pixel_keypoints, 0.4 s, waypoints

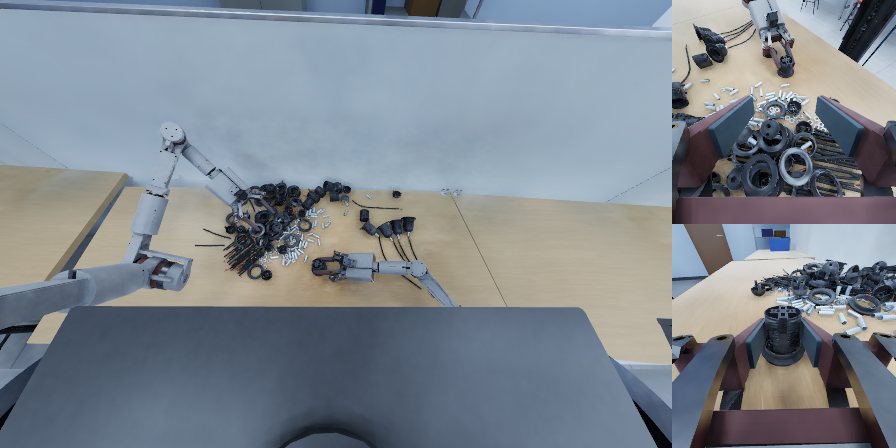R -57 144 738, -92 5 39, 17 -85 51, 37. L -231 -11 702, 64 68 36, -54 73 -42, 67. Base. Head 0 60. Camera 744, 1 -50 -87

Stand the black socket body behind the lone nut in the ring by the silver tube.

R515566520481573511483555503 L401455501420512497440480503 B500500500
